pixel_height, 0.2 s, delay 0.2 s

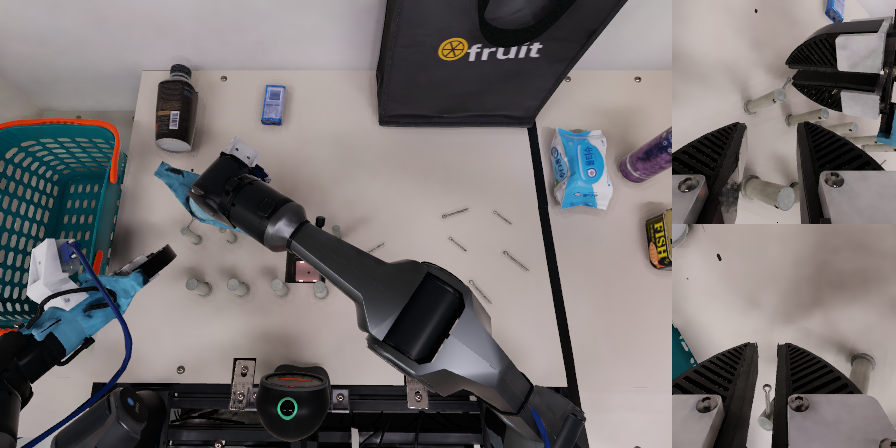R -230 633 221, -42 88 22, 77 48 -43, 12. L -276 596 126, 36 64 68, 79 -60 15, 32. Camera 691, -1 96 29, 100 1 0

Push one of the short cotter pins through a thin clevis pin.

R203205058501501500488 L158258095500500500501
